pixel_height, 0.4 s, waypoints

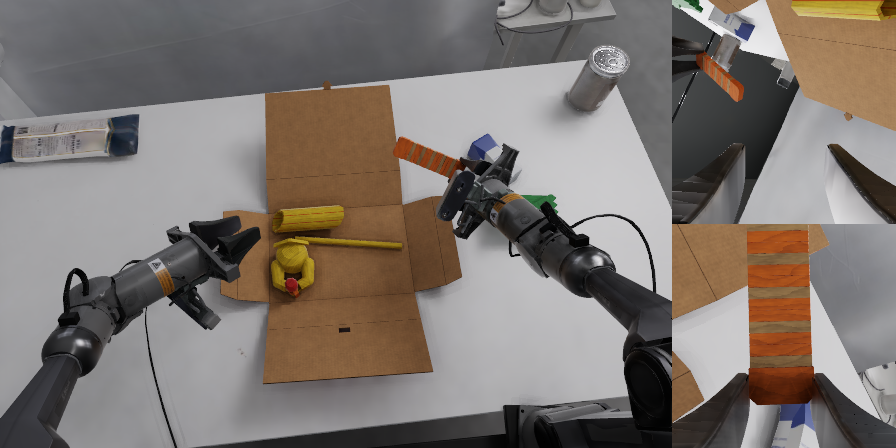R 189 731 440, -31 51 80, 42 -68 60, 33. L -162 685 316, 69 34 63, -72 40 57, 41. Camera 875, -3 90 43, 100 3 0

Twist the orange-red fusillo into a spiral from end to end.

R387180150520442503467 L241232190500500500499
